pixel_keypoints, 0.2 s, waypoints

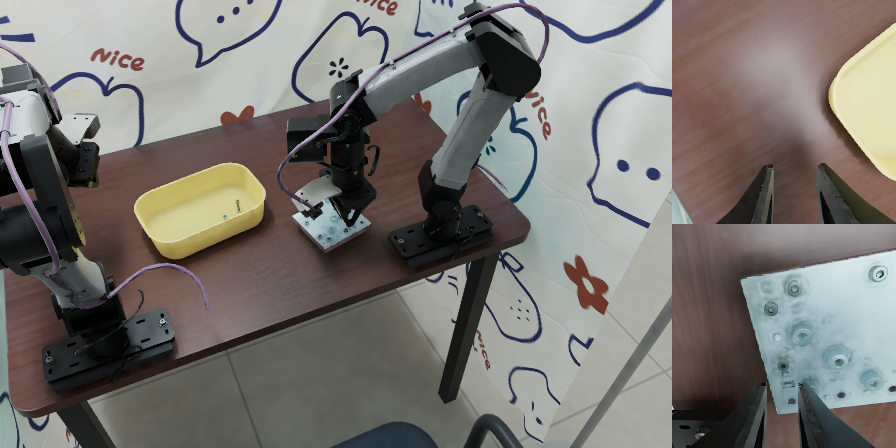R 21 -13 1077, 1 70 71, -46 -63 63, 18. L -437 -74 1009, 3 34 94, 100 5 -5, 24. Camera 828, 0 -70 -71

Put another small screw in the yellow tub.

R512415500515498502508481499 L219388500266437500239436500
